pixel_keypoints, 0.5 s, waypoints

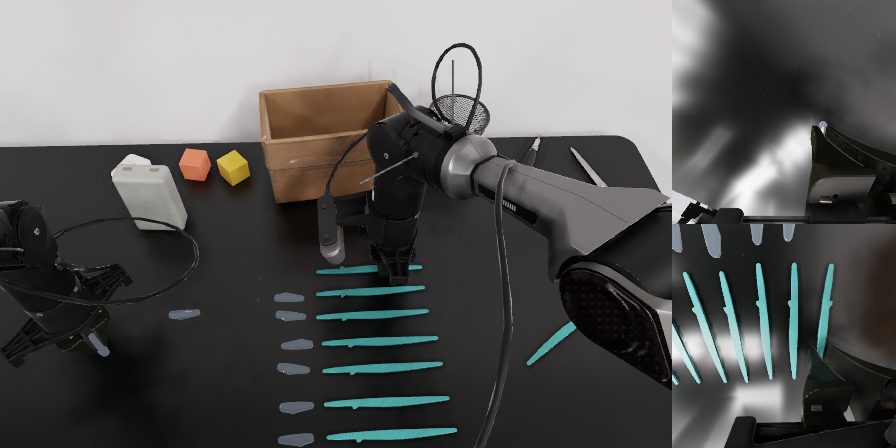R 68 52 685, 0 61 79, -6 -79 61, 17. L -296 142 625, 1 61 80, 68 -59 44, 9. Camera 593, -1 -61 -79

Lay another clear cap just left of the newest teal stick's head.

R581465447574575453566535458 L207585472261654474247671479
